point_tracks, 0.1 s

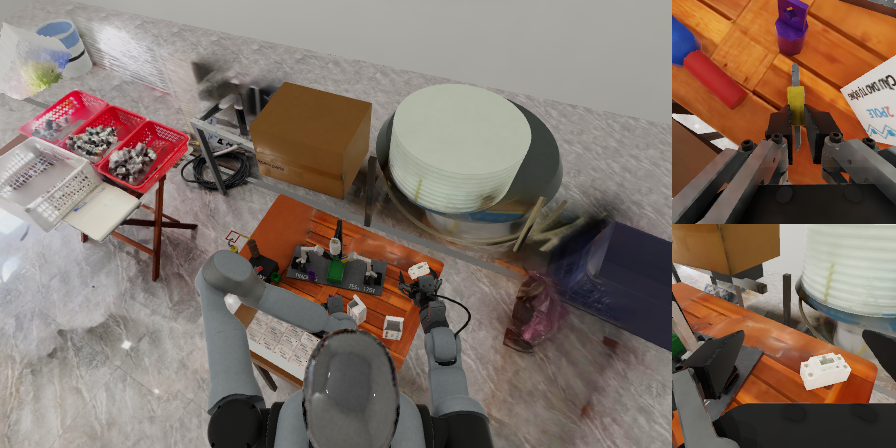R 264 152 1344, -11 -63 77, 99 -12 5, 98. L -2 326 1375, -4 12 99, 99 -11 5, 14. Camera 1338, -2 -57 -82
0: (424.6, 296.6, 1.251)
1: (397.2, 271.3, 1.341)
2: (431.8, 266.9, 1.346)
10: (336.9, 323.0, 1.256)
11: (340.4, 317.9, 1.376)
12: (330.5, 319.1, 1.374)

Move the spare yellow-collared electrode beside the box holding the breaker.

10: (337.4, 323.3, 1.260)
11: (338.9, 318.4, 1.380)
12: (333.1, 319.1, 1.378)
